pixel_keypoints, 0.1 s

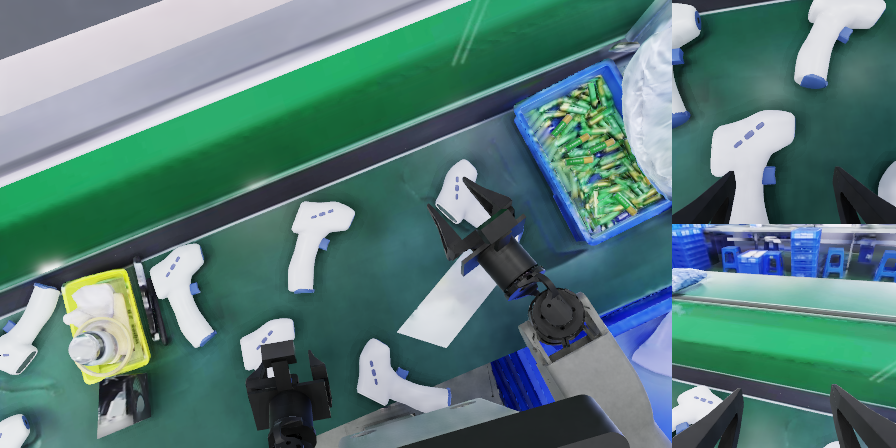R 156 -35 1122, -59 -74 32, 80 -60 9, 58. L -69 200 1188, -9 -50 86, 99 -17 0, 64. Camera 1303, 0 -14 -99

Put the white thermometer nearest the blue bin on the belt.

R672561500591488500637434500 L449850495469748497410775494
